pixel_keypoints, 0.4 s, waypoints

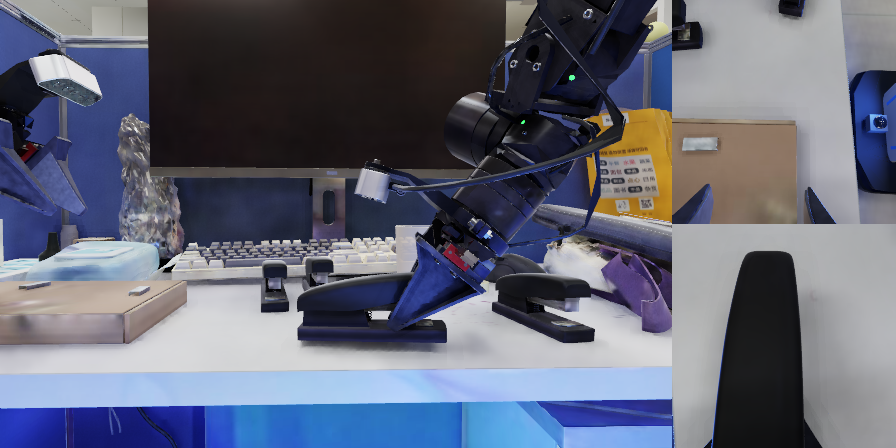R 55 76 373, -62 77 11, 15 -1 99, 30. L -246 -17 394, 70 71 4, 3 2 -100, 46. Camera 117, 0 -100 -4

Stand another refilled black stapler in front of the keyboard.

R637370560547524668555522576 L135327500200471494246473505
